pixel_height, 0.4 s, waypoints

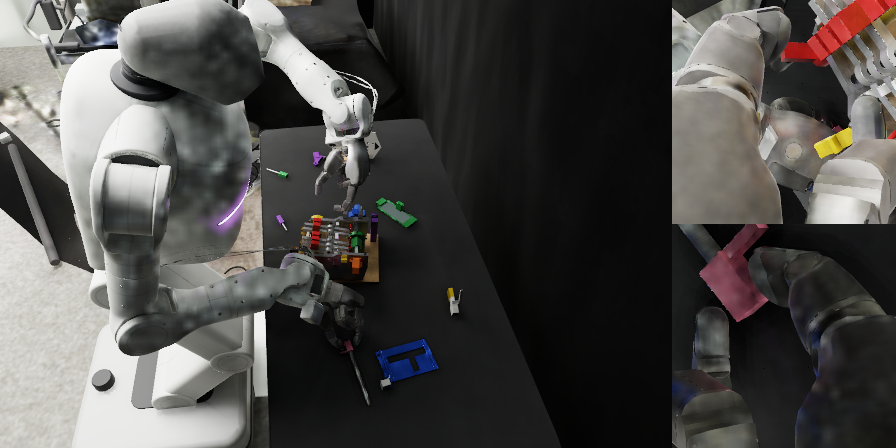R 30 1044 597, 20 73 -66, -95 -1 -30, 22, tips -45 -79 196, -43 -110 197, -24 -78 97, -5 -82 91, 16 -87 80. L -19 867 907, -63 72 -28, 77 55 -33, 48, tips -50 67 199, -48 124 199, -25 77 99, -5 79 94, 14 83 85. Camera 1058, 0 73 69, 100 0 0

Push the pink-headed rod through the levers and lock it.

R348345011500500500499l500500500 L328198192500500500501t500500500i500500500
